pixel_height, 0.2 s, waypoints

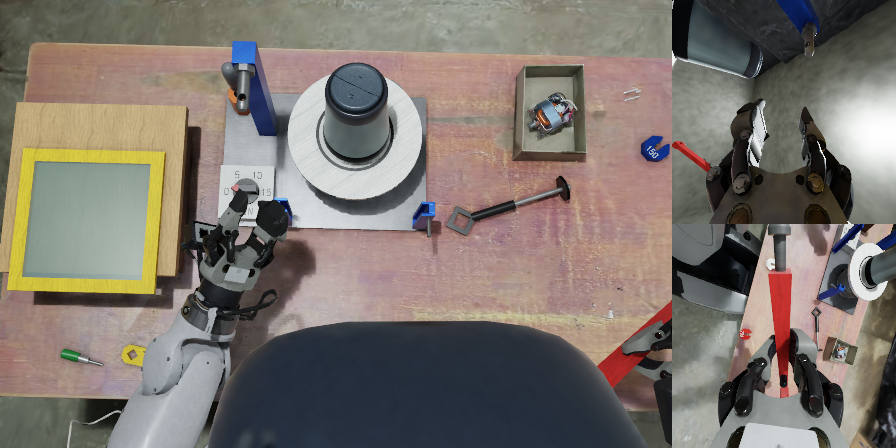R 356 775 -21, -64 77 5, -26 -28 93, 17. L -101 803 167, 41 -32 85, -71 -70 9, 43. Camera 1067, 0 98 17, 100 0 0

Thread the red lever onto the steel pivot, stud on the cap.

R642347323503500511483 L258204264500500500501
